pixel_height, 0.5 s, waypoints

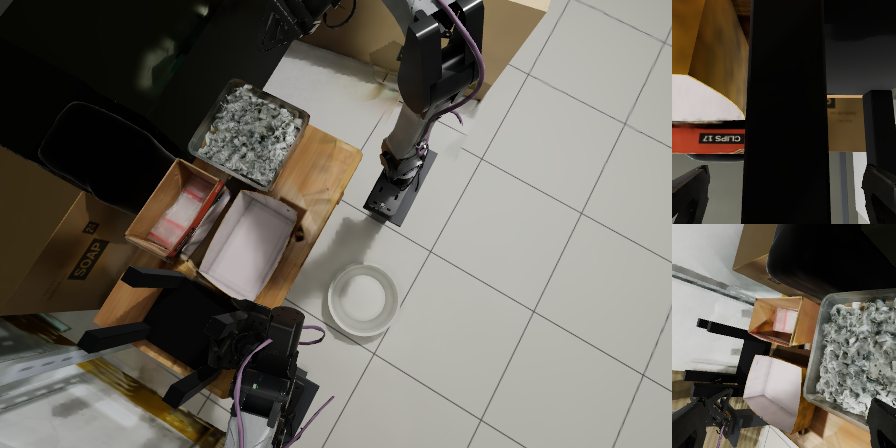R -115 558 424, -76 47 -45, 9 76 65, 80. L -219 736 -61, -70 59 40, -49 2 -87, 79. Camera 1260, 0 98 18, 100 0 0

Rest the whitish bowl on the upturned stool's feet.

R269042702500501500501 L245342545488499504501
